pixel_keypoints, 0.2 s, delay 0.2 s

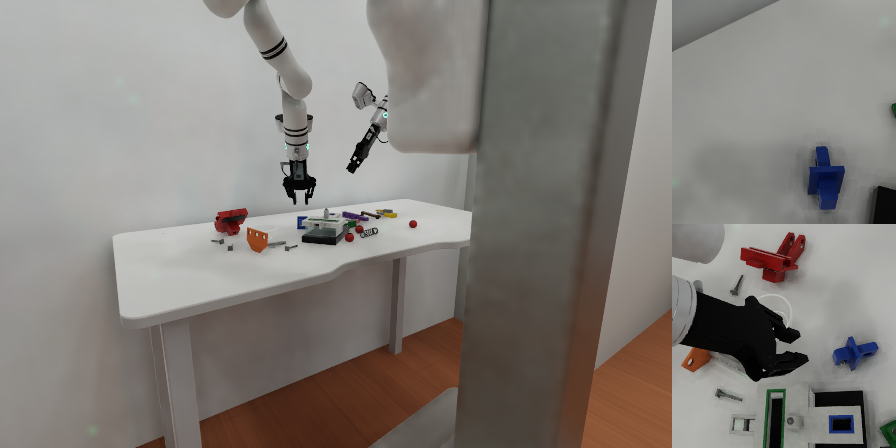R 46 -161 1000, -52 85 4, 20 8 98, 22. L -100 -70 980, -1 77 64, 100 0 1, 26. Camera 273, 0 -97 -24

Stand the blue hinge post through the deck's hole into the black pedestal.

R538363500515413496517420504 L462413505474469505455469504
